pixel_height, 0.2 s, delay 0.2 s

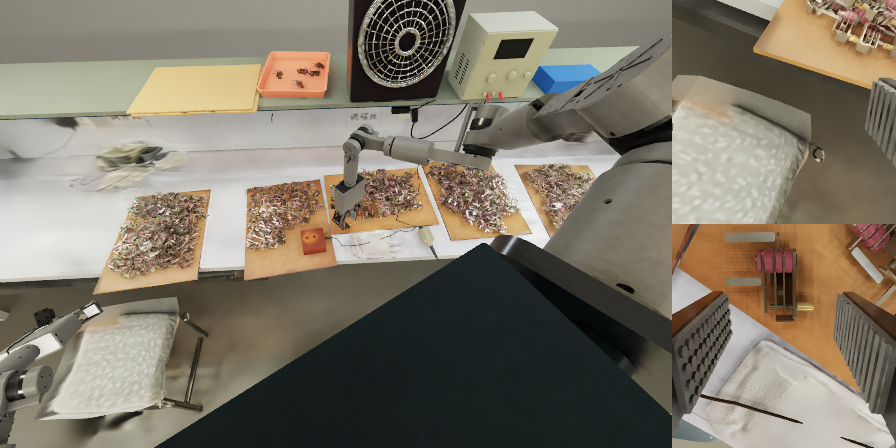R 40 786 570, 0 100 1, 73 0 69, 49. L -683 725 232, -38 68 63, 86 1 51, 81. Base. Head -31 54. Camera 833, 0 81 58, 100 0 0

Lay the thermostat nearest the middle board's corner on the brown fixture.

R348223041500499500502 L077312108 B500500500 E500499
